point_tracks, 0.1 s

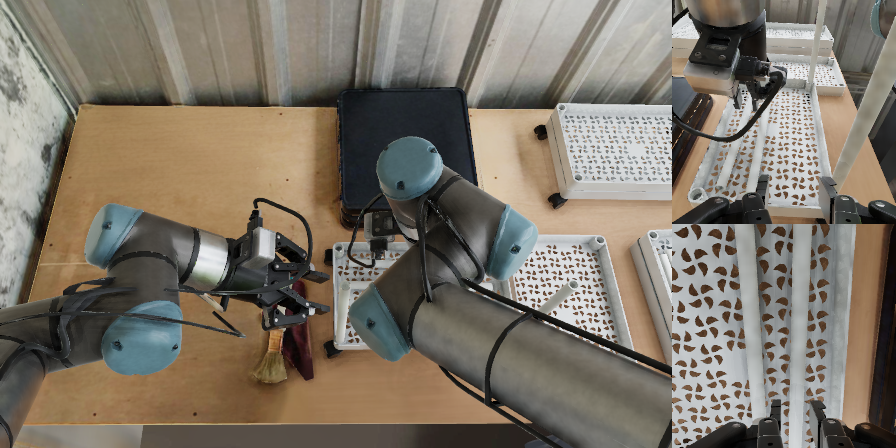R 171 62 885, 29 41 86, 4 -91 42, 27. L -23 102 787, 76 30 58, 3 88 -48, 44. Camera 878, 2 -46 -89
0: (429.8, 232.4, 0.781)
1: (440.5, 274.8, 0.875)
2: (439.4, 248.3, 0.895)
10: (250.4, 273.8, 0.717)
11: (320.5, 314.7, 0.771)
12: (319.9, 273.3, 0.802)

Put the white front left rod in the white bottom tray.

0: (433.5, 235.4, 0.762)
1: (441.2, 279.3, 0.856)
2: (439.8, 251.9, 0.876)
10: (243.1, 279.9, 0.712)
11: (316.6, 319.1, 0.763)
12: (316.3, 277.1, 0.793)
